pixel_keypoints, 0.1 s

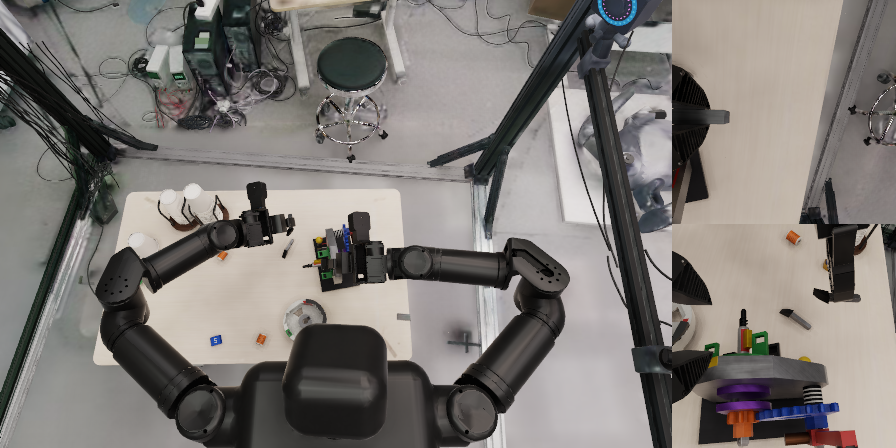R -13 113 1125, -46 11 88, 89 1 46, 37. L -149 -3 1267, 32 -6 95, 93 -15 -32, 12. Camera 1288, -1 -38 -93

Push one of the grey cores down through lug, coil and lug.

R511562489478555483498554490 L429507472452498473446501471
